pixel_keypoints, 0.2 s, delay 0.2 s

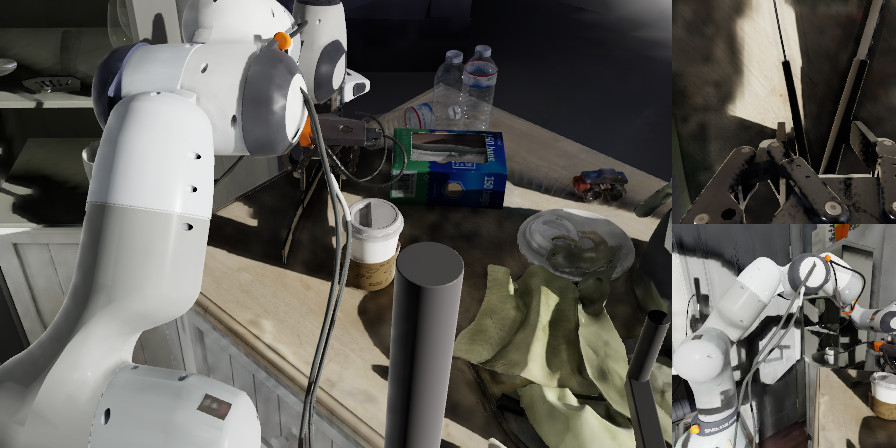R -27 -69 1396, 0 79 61, -100 -5 5, 60. Camera 836, 0 -78 -63

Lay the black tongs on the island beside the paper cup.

R485358498490443501479444499
